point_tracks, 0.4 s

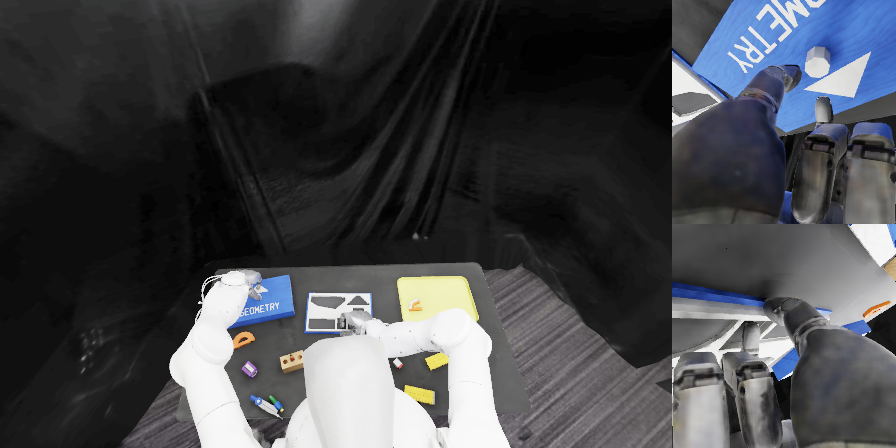R 23 408 1261, -43 57 71, -8 75 -65, 16, tips -42 -84 196, -40 -105 195, -22 -77 99, -3 -78 93, 16 -85 82. L -311 272 1294, 3 66 75, -20 -73 65, 27, tips -48 74 197, -48 108 195, -28 75 100, -8 77 94, 9 86 86. Camera 1231, -3 -66 -75
0: (356.6, 318.2, 1.176)
1: (342.4, 324.9, 1.273)
2: (341.7, 333.9, 1.249)
3: (-0.042, -0.084, 0.196)
4: (-0.040, -0.105, 0.195)
5: (-0.022, -0.077, 0.099)
6: (-0.003, -0.078, 0.093)
7: (0.016, -0.085, 0.082)
10: (250.7, 276.1, 1.204)
11: (257.4, 287.3, 1.309)
12: (257.9, 297.6, 1.279)
13: (-0.048, 0.074, 0.197)
14: (-0.048, 0.108, 0.195)
15: (-0.028, 0.075, 0.100)
16: (-0.008, 0.077, 0.094)
17: (0.009, 0.086, 0.086)

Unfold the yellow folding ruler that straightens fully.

0: (359.2, 316.7, 1.153)
1: (345.1, 319.7, 1.261)
2: (343.8, 337.3, 1.215)
3: (-0.049, -0.069, 0.201)
4: (-0.047, -0.124, 0.200)
10: (250.8, 276.0, 1.204)
11: (257.4, 287.1, 1.310)
12: (258.0, 297.7, 1.278)
